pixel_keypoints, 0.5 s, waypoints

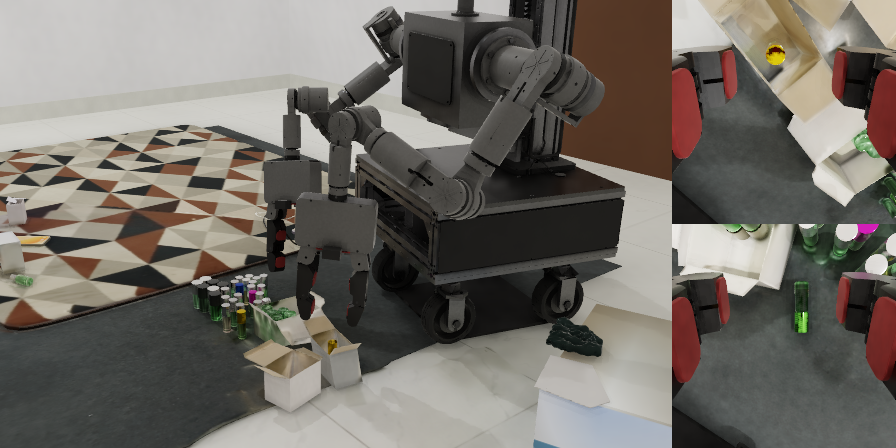R -116 117 2021, 0 100 5, -74 -3 68, 106. L -12 210 1752, -6 93 36, -97 -14 19, 93. Camera 947, 0 -94 -34

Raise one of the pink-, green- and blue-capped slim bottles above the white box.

R458499499476569504440562499 L498556497468620498521632497
